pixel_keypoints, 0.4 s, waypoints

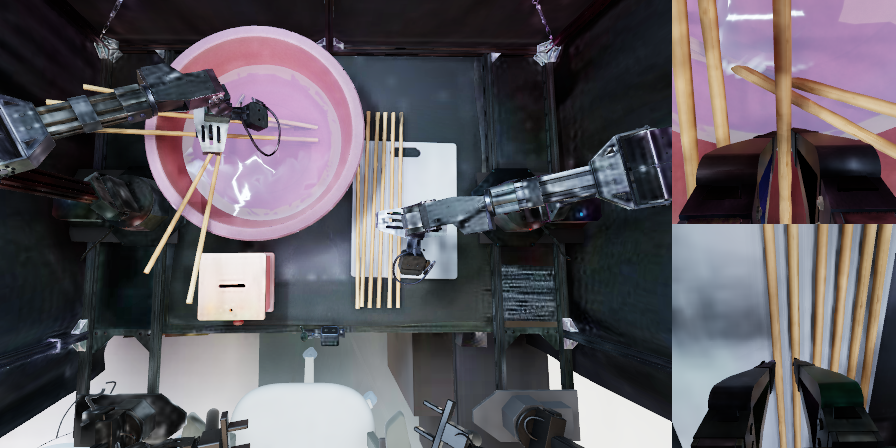R 158 2 811, -6 9 99, -99 -9 -5, 14. L -297 -207 768, -36 13 92, 8 99 -11, 5. Camera 862, 2 -9 -100

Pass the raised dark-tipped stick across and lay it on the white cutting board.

R571494344543489362533482349 L377292324396353360396340362
